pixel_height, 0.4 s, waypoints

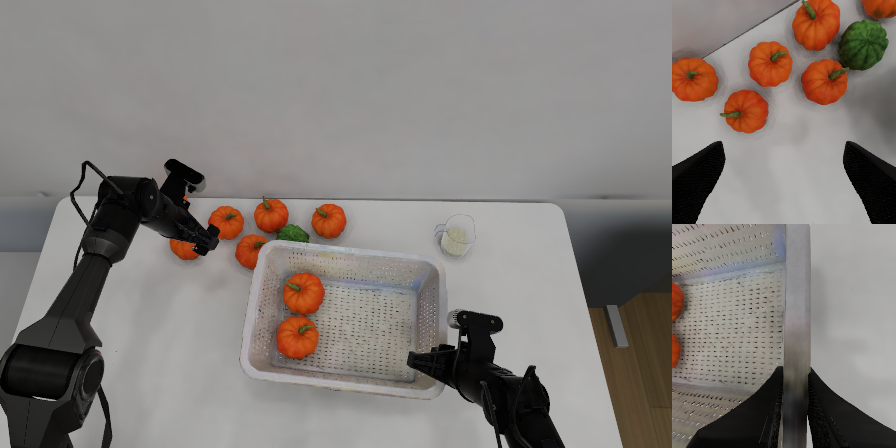R 184 824 226, -21 84 50, 95 29 -10, 14. L -254 821 454, 14 95 27, 87 1 -50, 99. Camera 1002, 1 87 50, 100 -2 0

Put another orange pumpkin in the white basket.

R440355179500500500486 L177233089489491500501
